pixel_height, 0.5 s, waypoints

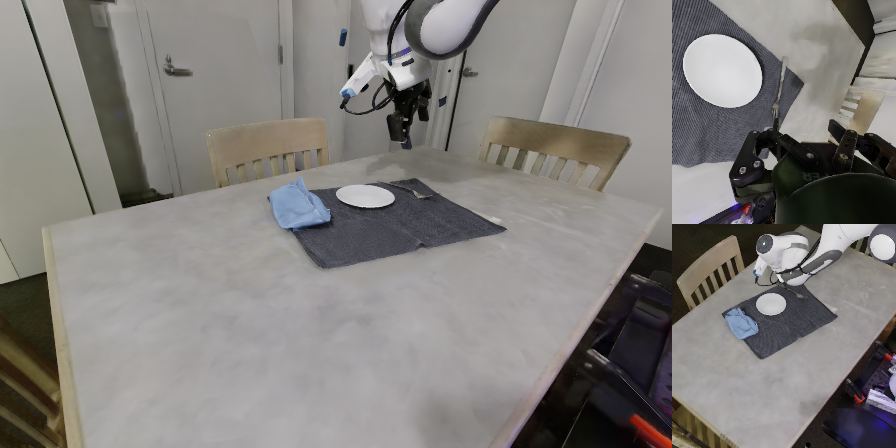R 188 151 746, 39 83 41, 49 -56 67, 87. Camera 310, 2 46 89, 100 -4 0

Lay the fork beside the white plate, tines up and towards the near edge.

R415134160500500500501
